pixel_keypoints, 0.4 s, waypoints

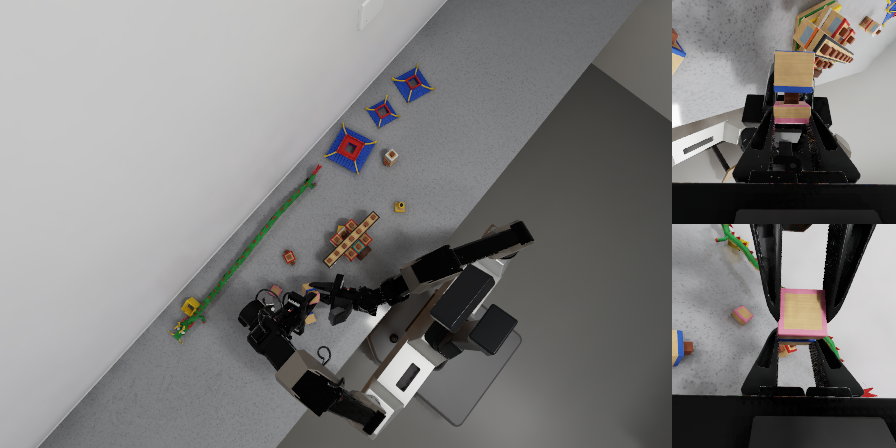R -69 194 1163, -97 -20 15, 10 -85 -51, 31. L -67 217 1124, 56 -38 74, 8 -86 -50, 31. Camera 1303, 0 -17 -99

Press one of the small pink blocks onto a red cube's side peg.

R513599531476586531477579544 L453653490481614496481622482
